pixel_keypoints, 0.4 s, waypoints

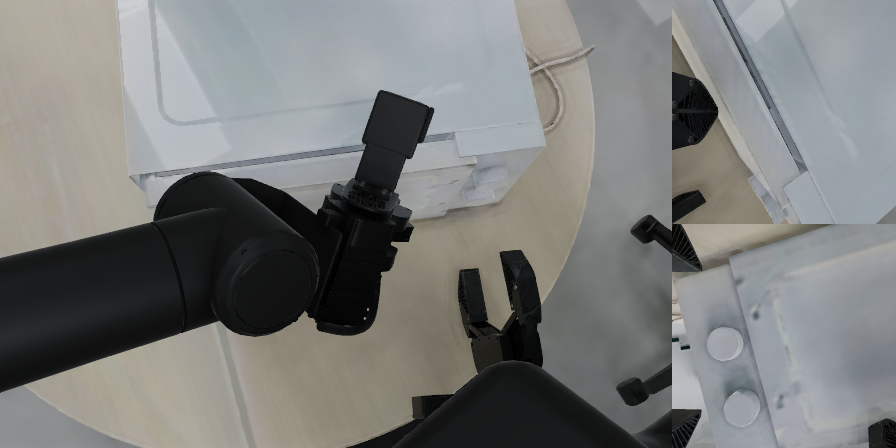R 188 28 890, -14 -96 22, 26 -25 -93, 107. L 45 -26 771, 16 -22 96, 94 34 -8, 0. Camera 979, 0 -23 -97

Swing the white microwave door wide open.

R665650507632520487663495529 L530508469552471473533462473
